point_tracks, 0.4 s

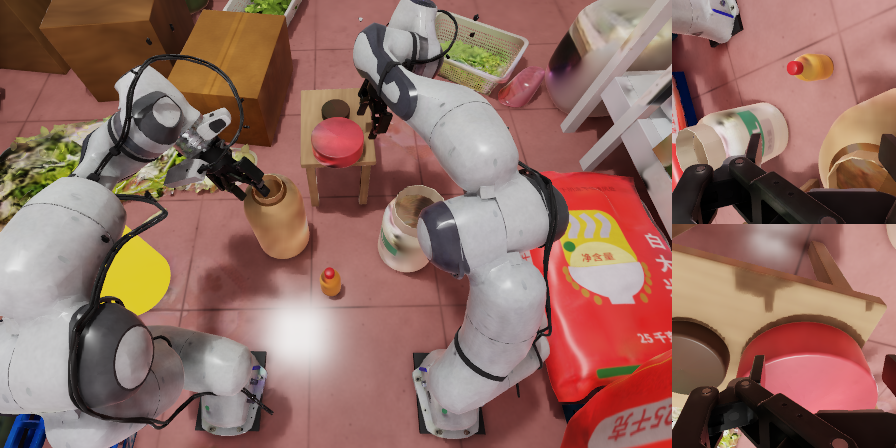R 83 -272 997, -26 52 82, 30 85 -44, 88. L -192 -65 851, 55 61 57, -75 6 66, 88. Camera 1107, -2 -46 -89
0: (381.3, 91.5, 0.899)
1: (359.3, 113.0, 1.021)
2: (372.3, 141.0, 0.973)
10: (218.7, 161.0, 0.783)
11: (242.8, 199.1, 0.887)
12: (270.0, 194.1, 0.816)

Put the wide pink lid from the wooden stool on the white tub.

0: (381.9, 88.3, 0.907)
1: (360.0, 110.5, 1.028)
2: (374.5, 137.8, 0.981)
10: (239.2, 134.2, 0.795)
11: (256.9, 170.2, 0.910)
12: (281.4, 176.6, 0.835)
